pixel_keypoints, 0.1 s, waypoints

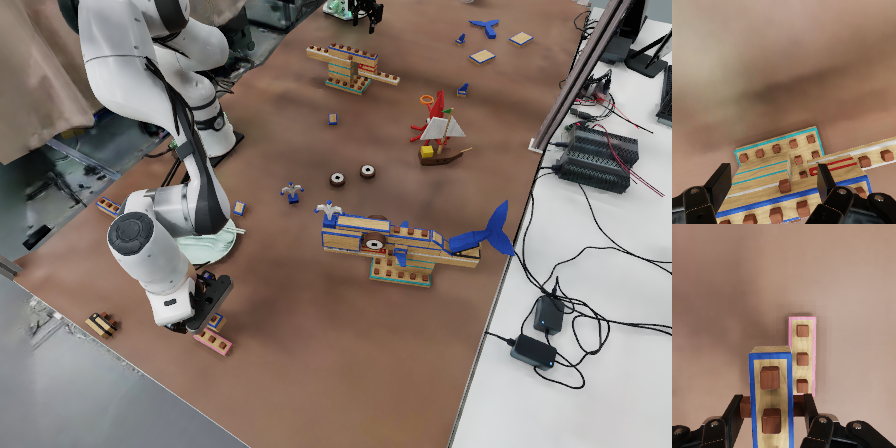R -308 210 854, 2 57 82, -45 74 -50, 54. L 102 -724 1360, -1 56 83, 73 57 -38, 74. Camera 901, -1 -57 -82

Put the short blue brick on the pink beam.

R352630490375650480366669503 L530156500538216498517200502
